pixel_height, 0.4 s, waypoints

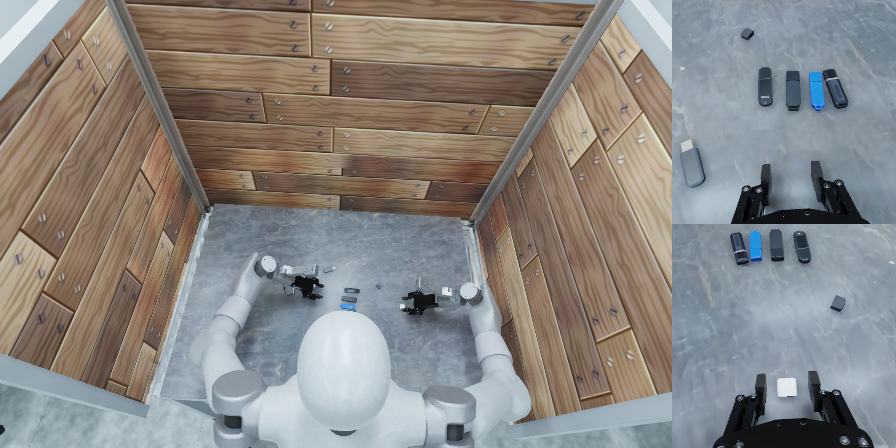R 302 1316 508, -76 64 12, 16 0 99, 39. L -30 1317 557, 76 64 -6, -7 0 -100, 38. Camera 1356, 2 84 55, 100 -3 0

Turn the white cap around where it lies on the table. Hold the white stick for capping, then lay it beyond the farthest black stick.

R406304040501520500499 L312287046500497500499
